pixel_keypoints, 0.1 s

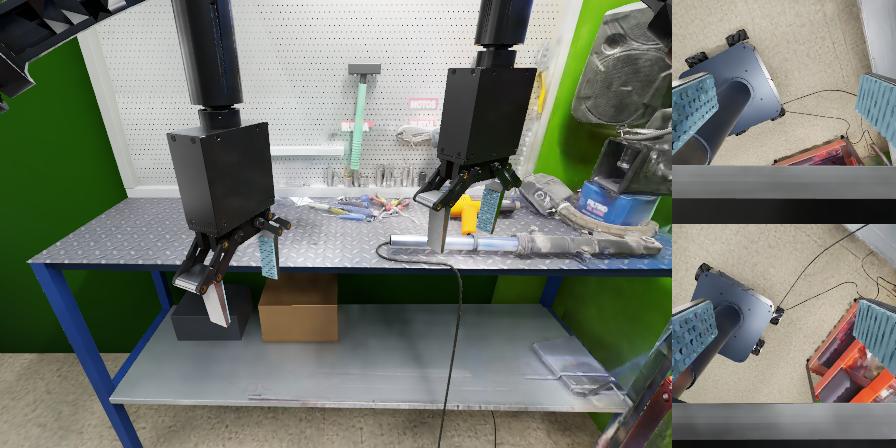R 165 21 423, 0 90 44, 86 -23 46, 84. L -108 91 394, 0 90 44, 42 -40 81, 84. Base. Head 0 26. Camera 451, -1 -90 -44

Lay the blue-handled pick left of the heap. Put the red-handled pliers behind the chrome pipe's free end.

R641389500596540500649510500 L399477500 B509500500
